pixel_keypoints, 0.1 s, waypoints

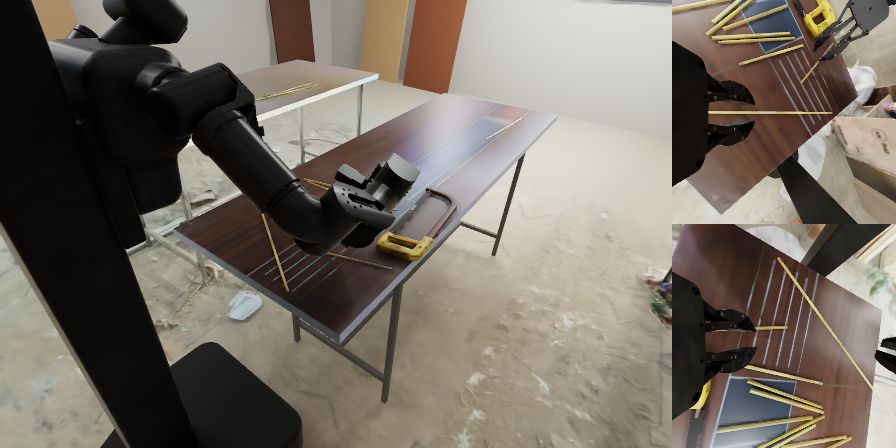R 34 45 1121, -42 62 66, 41 -52 75, 27. L -230 -94 1212, 14 98 16, -95 18 -26, 30. Camera 714, 0 -83 -56

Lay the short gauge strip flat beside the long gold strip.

R533493492511541489518525495 L420397500418457499435453501
